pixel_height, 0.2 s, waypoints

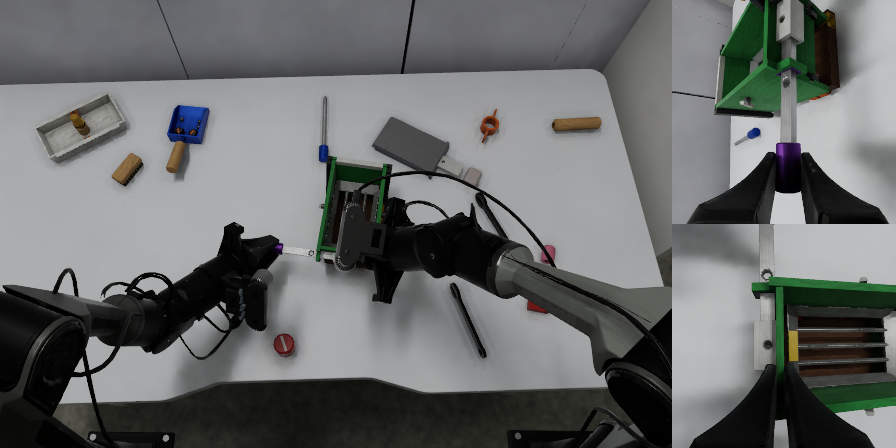R 35 758 282, -45 86 25, 16 -20 97, 5. L -108 776 297, 61 49 63, -9 83 -56, 17. Camera 853, -1 92 40, 100 1 0

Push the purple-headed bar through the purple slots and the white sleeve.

R364255092500499499495 L276249076500501499483
